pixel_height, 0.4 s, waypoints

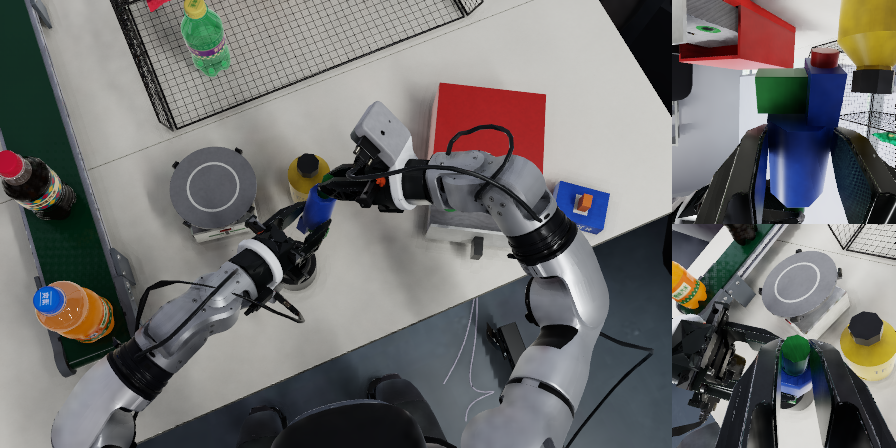R -7 746 274, -86 49 17, 40 41 82, 15. L -27 803 250, 62 37 69, -76 4 65, 32. Camera 941, 0 96 29, 100 0 0

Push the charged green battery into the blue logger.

R327189182500500500485 L314216139500500500468
